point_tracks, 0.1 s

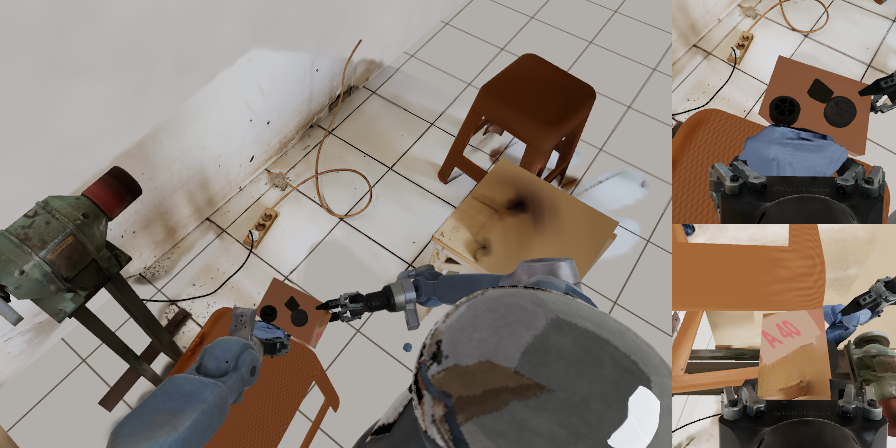R -44 224 1241, -97 19 -12, 0 -53 -85, 69. L -160 257 1133, 7 7 100, 99 12 -7, 87. Camera 1594, 0 -54 -84
0: (365.1, 304.1, 1.255)
1: (318.8, 320.9, 1.278)
2: (317.8, 307.1, 1.203)
10: (252.9, 346.7, 1.014)
11: (288.4, 340.6, 1.129)
12: (242.2, 334.4, 1.137)

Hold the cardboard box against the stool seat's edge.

0: (365.0, 304.1, 1.255)
1: (318.5, 318.0, 1.261)
2: (317.9, 310.5, 1.220)
10: (253.4, 344.0, 1.018)
11: (288.3, 338.0, 1.133)
12: (242.9, 332.1, 1.141)
